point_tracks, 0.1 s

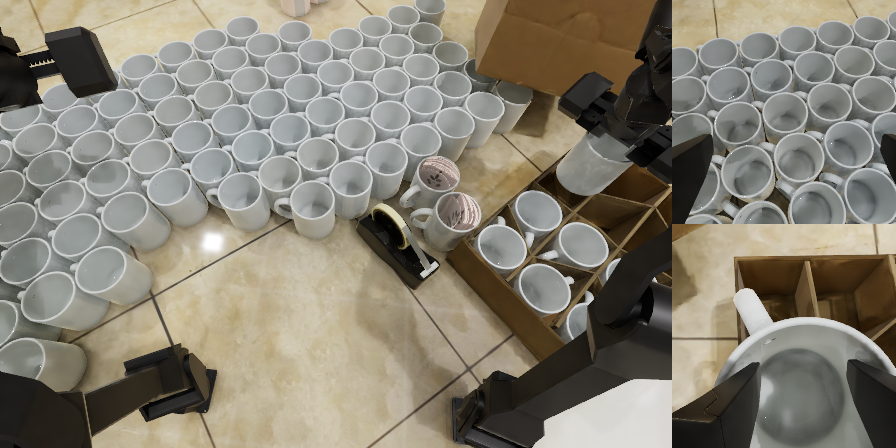R 442 -127 540, 47 13 87, 57 71 -42, 47. L -351 -170 413, -26 -34 90, 94 -31 15, 86. Camera 642, 1 -42 -91
0: (639.0, 111.2, 0.436)
1: (597.8, 130.5, 0.554)
2: (636.4, 156.5, 0.526)
10: (-23.8, 79.6, 0.305)
11: (91.2, 72.9, 0.421)
12: (-2.7, 94.3, 0.405)

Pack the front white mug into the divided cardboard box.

0: (631.1, 117.6, 0.442)
1: (583.2, 130.5, 0.568)
2: (639.5, 168.4, 0.526)
10: (-23.9, 79.6, 0.305)
11: (91.2, 72.9, 0.421)
12: (-2.7, 94.4, 0.405)
